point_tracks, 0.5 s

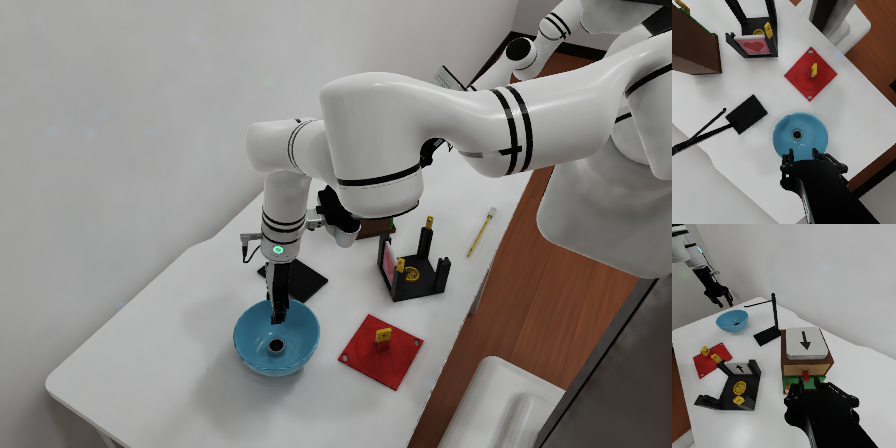R 141 -123 1095, -70 64 33, -27 -66 70, 26. L -101 134 818, -15 68 71, 24 73 -65, 43. Camera 799, 1 -73 -68
0: (442.0, 129.7, 1.056)
1: (404.0, 174.2, 1.079)
2: (396.4, 162.1, 1.112)
10: (279.8, 259.3, 0.733)
11: (277.4, 322.1, 0.798)
12: (271.5, 290.0, 0.839)

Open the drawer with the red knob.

0: (434.7, 136.1, 1.062)
1: (396.6, 179.2, 1.088)
2: (390.3, 168.9, 1.115)
10: (279.9, 259.2, 0.733)
11: (277.5, 322.3, 0.798)
12: (271.4, 289.9, 0.839)
